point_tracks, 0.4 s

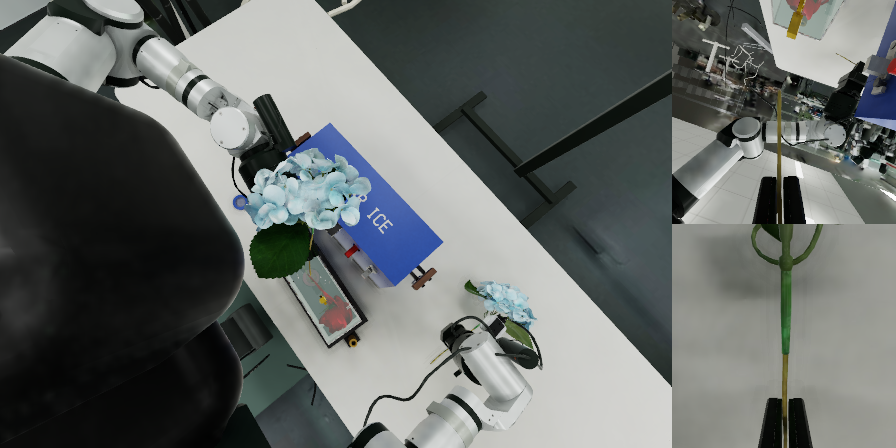R 306 303 796, 9 15 98, 62 76 -17, 3. L -47 50 572, 45 88 12, 77 -46 45, 3. Camera 894, 0 -22 -98
0: (472.1, 354.9, 0.678)
1: (452.9, 339.0, 0.798)
2: (459.0, 346.3, 0.794)
10: (279.0, 192.6, 0.557)
11: (315.1, 248.1, 0.577)
12: (305.1, 254.3, 0.567)

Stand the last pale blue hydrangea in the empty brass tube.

0: (472.3, 357.0, 0.675)
1: (453.3, 341.3, 0.795)
2: (458.7, 347.8, 0.791)
10: (279.0, 192.6, 0.557)
11: (314.5, 248.5, 0.576)
12: (305.7, 253.9, 0.567)
